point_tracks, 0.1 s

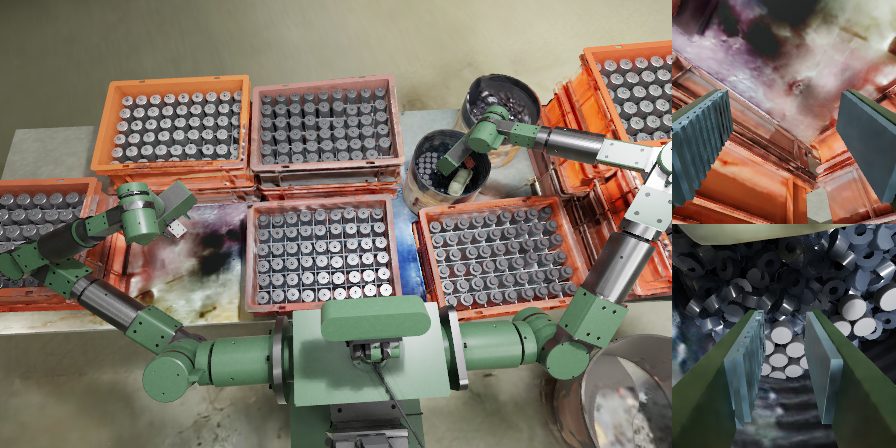R 325 -176 1128, -12 23 97, -69 68 -25, 22. L -402 1 953, -14 21 97, -69 68 -25, 59. Camera 1128, -1 -35 -94
0: (464.1, 147.3, 1.012)
1: (450.5, 160.0, 1.134)
2: (441.6, 169.1, 1.123)
10: (160.8, 213.1, 0.837)
11: (162.5, 235.3, 0.943)
12: (187.8, 213.8, 0.963)

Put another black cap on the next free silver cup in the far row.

0: (461.6, 149.9, 1.029)
1: (448.6, 162.3, 1.150)
2: (439.8, 171.4, 1.139)
10: (161.7, 212.7, 0.838)
11: (163.4, 235.0, 0.944)
12: (188.9, 213.5, 0.964)
